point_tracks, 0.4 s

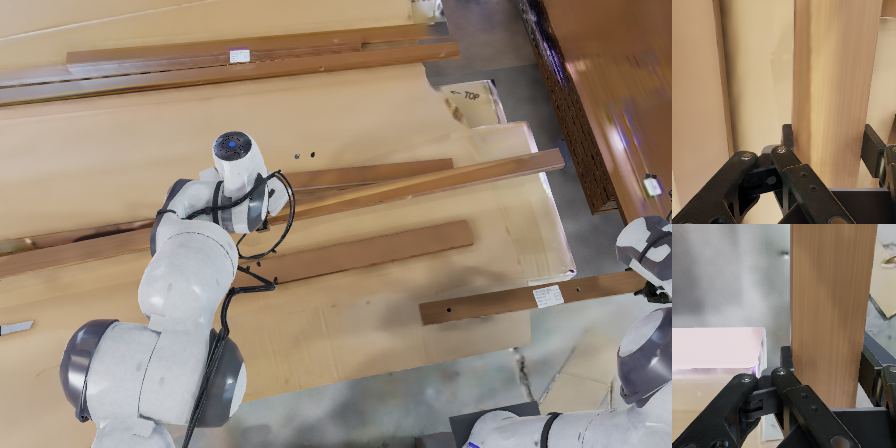R 661 125 1179, 0 35 94, 16 92 -35, 49. L -174 -19 1267, 3 36 93, -21 -91 36, 50. Camera 1260, 0 -36 -93
0: (667.8, 265.6, 1.066)
1: (630.6, 266.0, 1.191)
2: (641.6, 296.1, 1.167)
10: (254.0, 195.1, 1.155)
11: (260.4, 202.5, 1.280)
12: (265.0, 229.3, 1.255)

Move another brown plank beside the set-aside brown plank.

0: (667.9, 265.6, 1.066)
1: (633.8, 274.7, 1.184)
2: (638.4, 287.2, 1.174)
10: (229.4, 173.6, 1.147)
11: (238.3, 190.7, 1.264)
12: (239.9, 202.1, 1.254)
